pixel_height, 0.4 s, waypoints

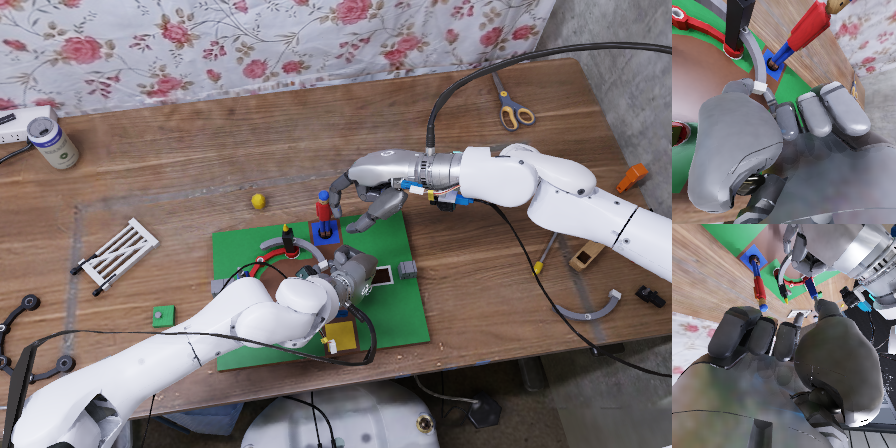R 15 787 406, -36 87 -34, 57 -9 -82, 23, tips -67 -148 224, -63 -180 226, -24 -140 128, -9 -151 127, 10 -155 115. L -24 959 395, -51 49 71, 86 26 44, 16, tips -64 160 206, -64 185 207, -31 151 116, -11 156 108, 6 158 101. Camera 1037, 0 89 45, 100 0 0

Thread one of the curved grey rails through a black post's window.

R345221251500500500503t500500500i500501500 L323264077499494500495r500500500l500500500
